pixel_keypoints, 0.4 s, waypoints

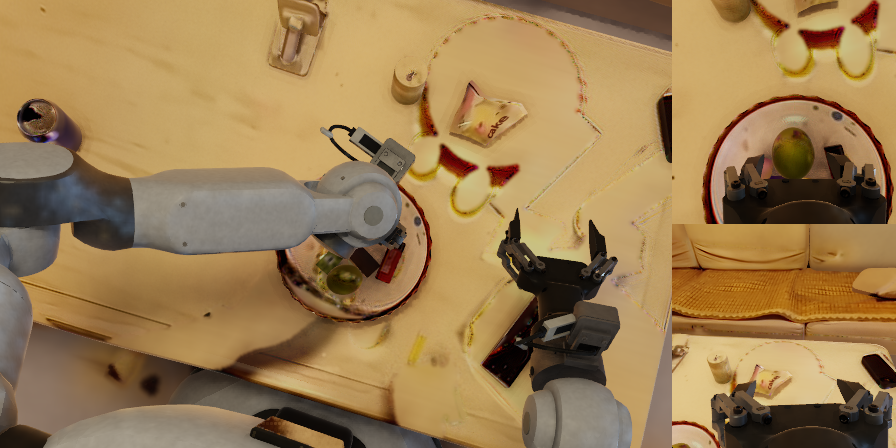R 267 -8 1026, 12 -71 69, 99 16 -1, 90. L 50 -6 1217, 10 6 99, 80 59 -11, 71. Camera 1266, 0 -18 -98

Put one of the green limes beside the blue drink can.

L529486522556520520510470519
